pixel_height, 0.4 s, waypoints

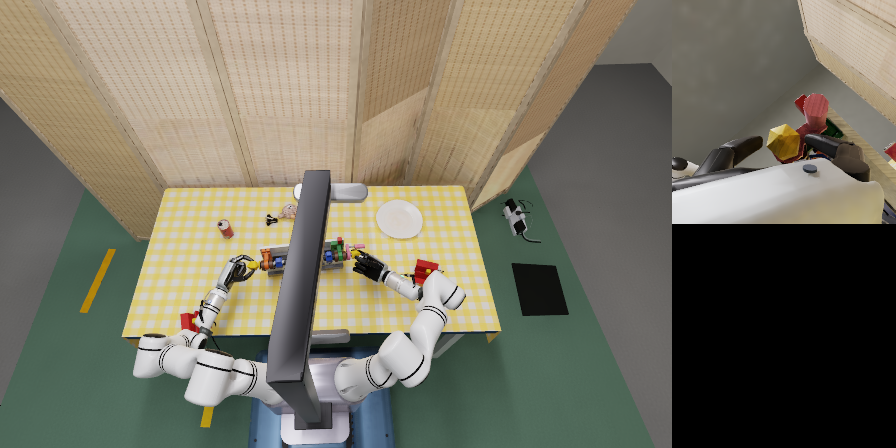R 77 1172 605, -77 -62 18, -30 59 75, 39, tips -7 70 134, -6 130 141, -14 89 85, -32 88 81, -51 93 79. L -286 1174 555, 95 -25 17, -19 -3 98, 25, tips 13 74 133, 16 122 140, 20 86 84, 37 87 77, 56 94 73. Camera 1365, 1 85 53, 100 -1 0

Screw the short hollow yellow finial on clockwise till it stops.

R355255193494498503461t500506499i500494498m500500500 L254267192500500500475t500499500i500498499m500500500
